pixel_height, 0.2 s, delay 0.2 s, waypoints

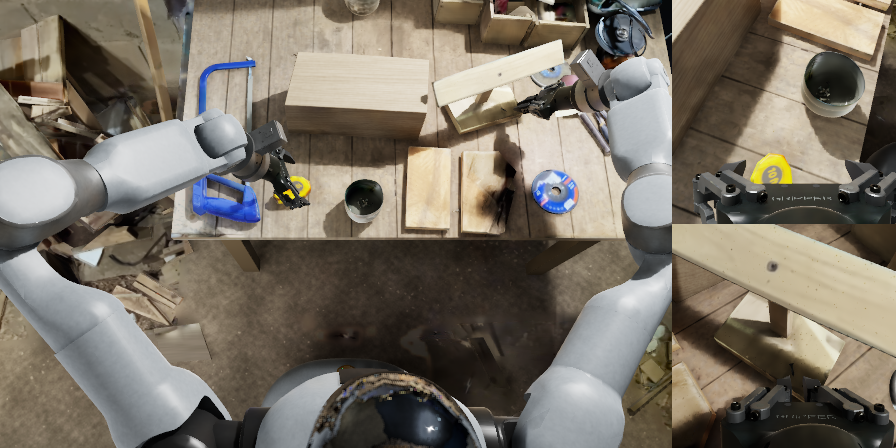R 428 1101 637, -42 84 34, 63 0 77, 13. L -68 1069 431, 44 89 12, 33 -4 -94, 101. Camera 1169, 0 95 30, 100 0 0

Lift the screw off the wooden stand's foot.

R506110034500500500501 L302183100500500500501
